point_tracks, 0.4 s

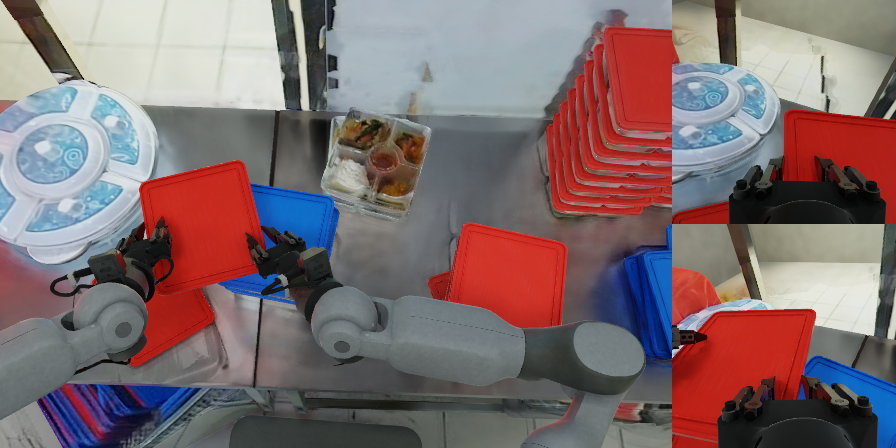R -145 16 1062, -54 -40 74, 83 -41 38, 32. L -333 -1 1064, -10 -49 87, 96 -28 -5, 37. Camera 1261, 0 -41 -91
0: (287.3, 262.7, 0.973)
1: (243.2, 238.8, 1.053)
2: (268.4, 227.0, 1.072)
10: (140.0, 259.0, 0.960)
11: (167.5, 219.0, 1.063)
12: (138.2, 227.8, 1.066)

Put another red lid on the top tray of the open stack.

0: (292.9, 258.4, 0.966)
1: (249.1, 233.5, 1.046)
2: (273.8, 222.6, 1.065)
10: (152.8, 249.8, 0.962)
11: (181.9, 211.1, 1.064)
12: (153.7, 218.2, 1.068)
